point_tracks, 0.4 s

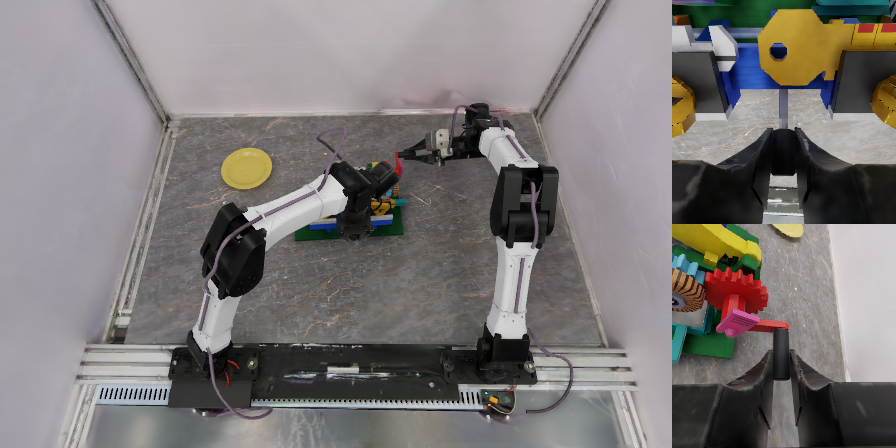R 188 -180 1051, -96 5 28, -7 -100 -5, 15. L 41 25 975, 1 20 98, 100 -6 0, 20. Camera 962, -3 -48 -88
0: (457.1, 149.6, 1.018)
1: (409.0, 161.2, 1.052)
2: (408.2, 147.4, 1.051)
10: (354.7, 224.0, 0.857)
11: (361.3, 233.7, 0.975)
12: (344.8, 234.8, 0.975)

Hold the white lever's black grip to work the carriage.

0: (455.0, 154.0, 1.037)
1: (407.7, 162.3, 1.069)
2: (407.2, 154.6, 1.069)
10: (355.6, 224.9, 0.857)
11: (358.6, 233.1, 0.975)
12: (350.2, 233.6, 0.975)
